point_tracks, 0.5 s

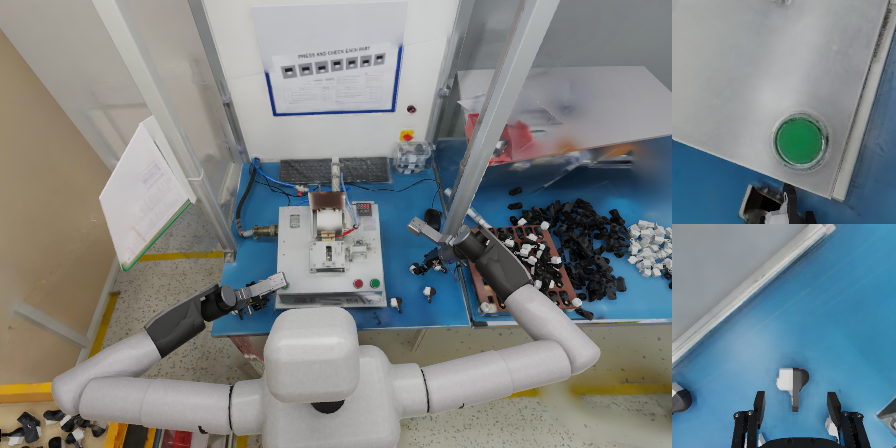R 281 128 1224, -28 29 92, 67 -63 40, 59. L -235 227 1205, 25 11 96, 38 91 -20, 36. Camera 1158, -3 -56 -83
0: (442.0, 255.4, 1.114)
1: (415.2, 271.3, 1.208)
2: (429.1, 255.2, 1.239)
10: (244.9, 297.8, 1.090)
11: (265.8, 303.1, 1.200)
12: (259.9, 286.6, 1.211)

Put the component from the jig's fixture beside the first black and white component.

0: (442.0, 255.3, 1.114)
1: (415.3, 271.1, 1.208)
2: (429.0, 255.3, 1.239)
10: (239.4, 295.1, 1.089)
11: (256.9, 309.0, 1.187)
12: (254.9, 303.5, 1.197)
